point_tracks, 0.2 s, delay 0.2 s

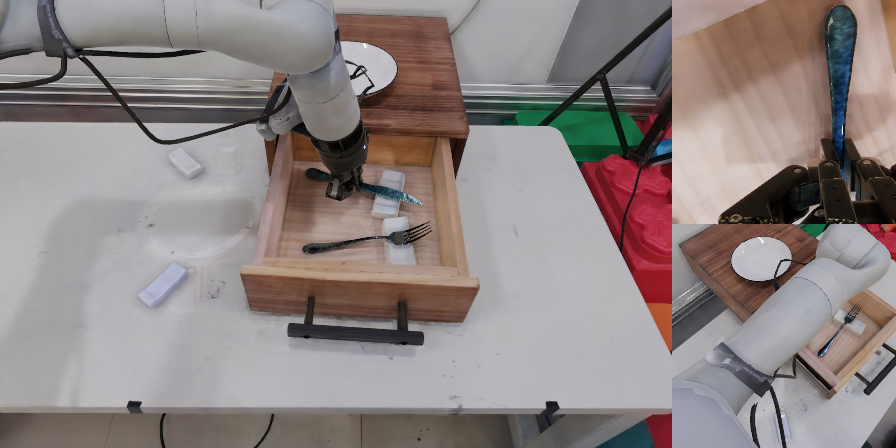R 34 -71 798, 18 35 92, 37 -89 26, 11. Camera 622, 1 -64 -77
0: (343.7, 149.5, 0.688)
1: (352.1, 191.3, 0.794)
2: (358.4, 175.9, 0.802)

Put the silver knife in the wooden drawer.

0: (343.2, 149.3, 0.688)
1: (350.5, 194.3, 0.793)
2: (359.6, 172.6, 0.804)
